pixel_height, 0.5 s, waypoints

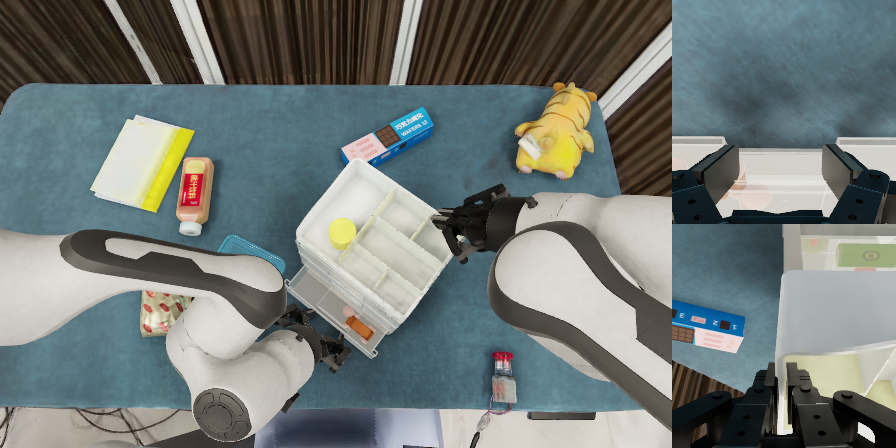R 158 603 233, -50 78 39, -61 0 -79, 5. L -27 814 105, 33 85 42, -78 0 62, 54. Camera 845, -1 94 35, 100 1 0

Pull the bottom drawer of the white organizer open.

R445221240500501500495 L311346026496499503512
